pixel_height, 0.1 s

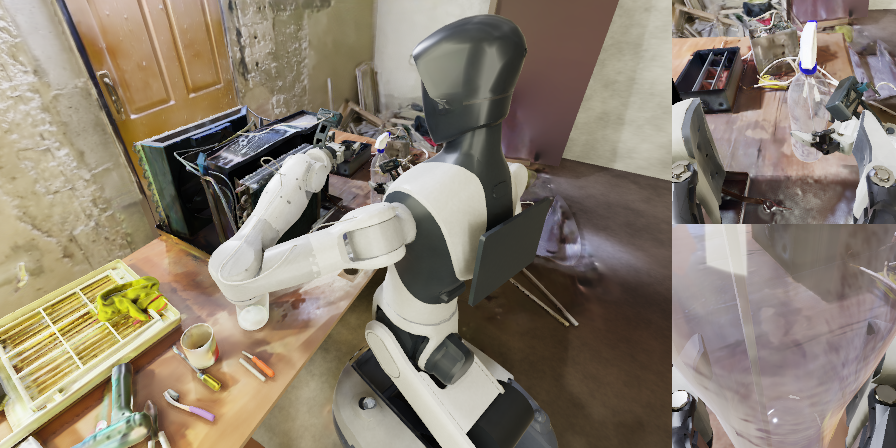R 166 692 1186, -50 10 86, 86 -6 50, 81. L 33 447 999, 48 3 88, 88 1 -48, 79. Camera 809, 0 61 79, 100 0 0

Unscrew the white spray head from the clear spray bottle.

R377182111499501501459 L357146328511513490499
